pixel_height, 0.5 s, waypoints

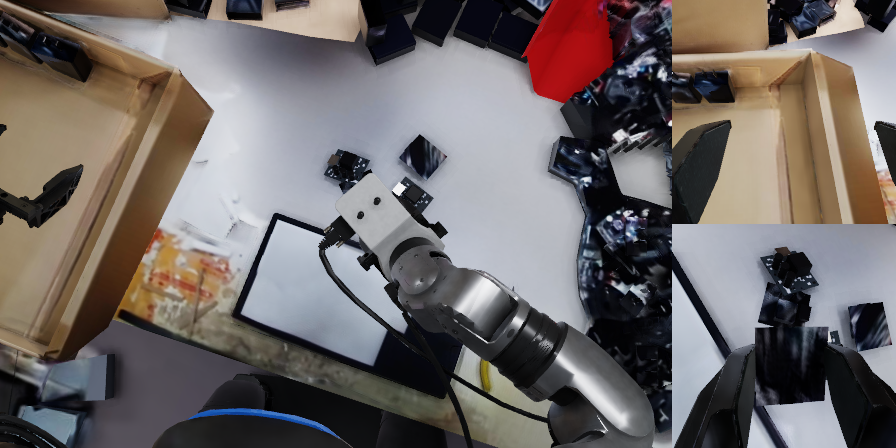R 48 821 158, -26 79 56, 76 -20 62, 36. L -274 683 191, 41 60 69, 88 -7 -47, 82. Camera 888, 0 98 18, 100 0 0

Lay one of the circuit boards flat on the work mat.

R407262064482502491493
